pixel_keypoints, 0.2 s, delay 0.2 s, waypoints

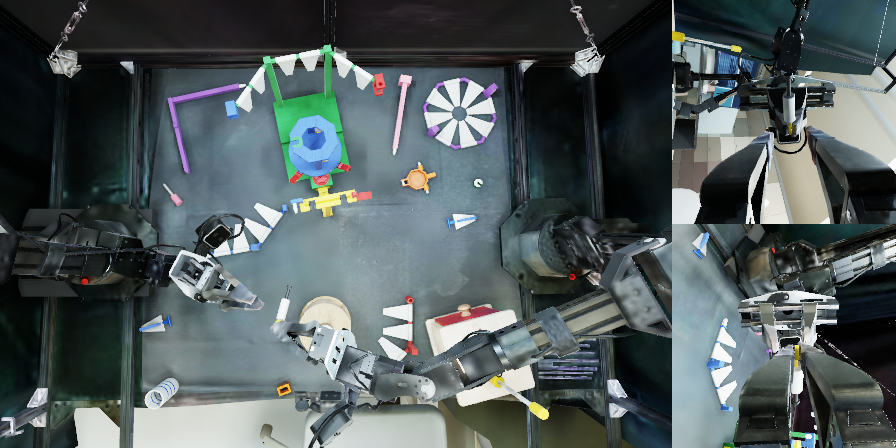R -83 157 572, -93 -19 33, -20 -47 -86, 2. L -130 121 606, 93 19 -33, -21 -47 -86, 25. Camera 857, 2 -9 -100

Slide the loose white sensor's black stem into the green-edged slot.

R521693498446660496443656503 L368592487424613481436627489
